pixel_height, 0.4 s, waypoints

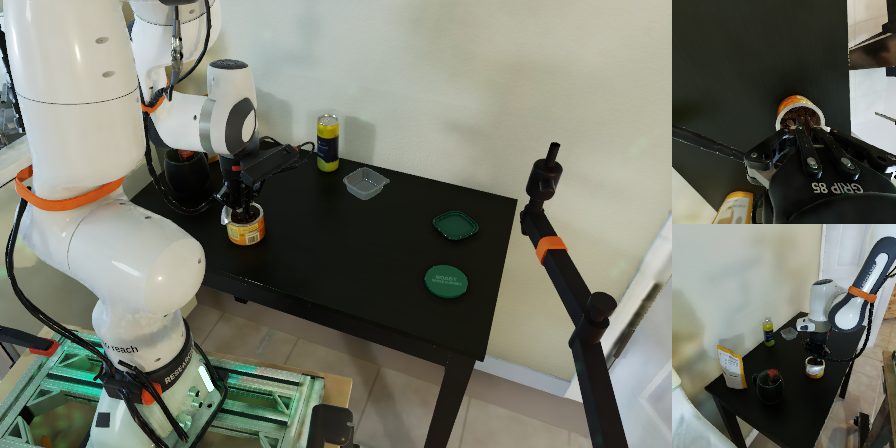R -195 724 854, -2 100 -2, -64 -3 -77, 11. Camera 792, 1 66 75, 100 -1 0

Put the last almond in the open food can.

R245212069502503498489
